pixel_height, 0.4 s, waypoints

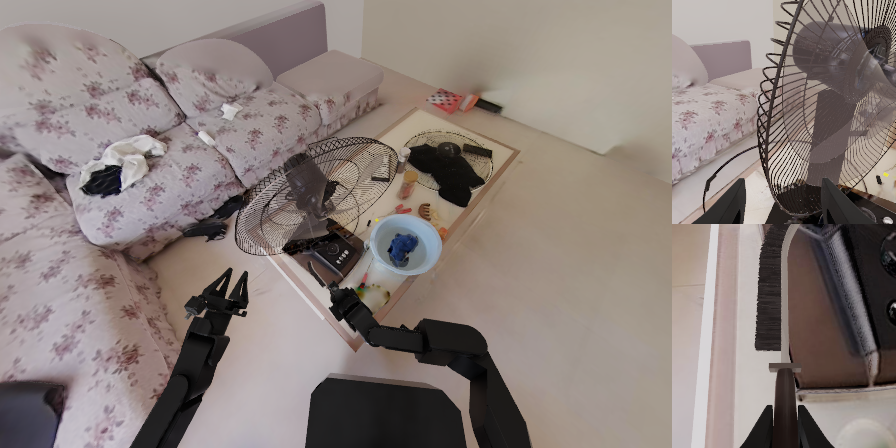R -43 791 172, -49 66 57, 76 0 65, 13. L -273 508 161, 21 -3 98, 98 0 -21, 40. Base. Camera 908, -4 86 51, 100 4 0

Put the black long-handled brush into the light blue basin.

R334293125500502500487 L232275402501499499499 B500500500
